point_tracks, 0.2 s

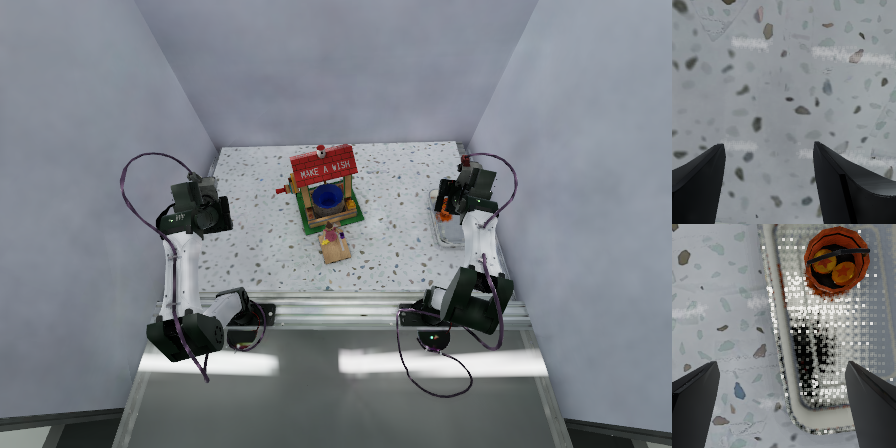R 372 -65 909, 9 -29 95, 99 12 -6, 73. L -359 -2 874, -6 -16 98, 99 -13 4, 49. Camera 932, -5 -51 -86
0: (462.3, 213.4, 0.794)
1: (435.3, 202.6, 0.911)
2: (464.0, 205.8, 0.906)
10: (206.5, 230.7, 0.756)
11: (232.9, 222.1, 0.875)
12: (210.8, 224.9, 0.873)

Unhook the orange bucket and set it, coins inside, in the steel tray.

0: (463.0, 223.2, 0.742)
1: (434.8, 216.4, 0.865)
2: (465.9, 219.7, 0.855)
10: (206.5, 230.7, 0.756)
11: (232.9, 222.0, 0.875)
12: (210.7, 224.8, 0.873)
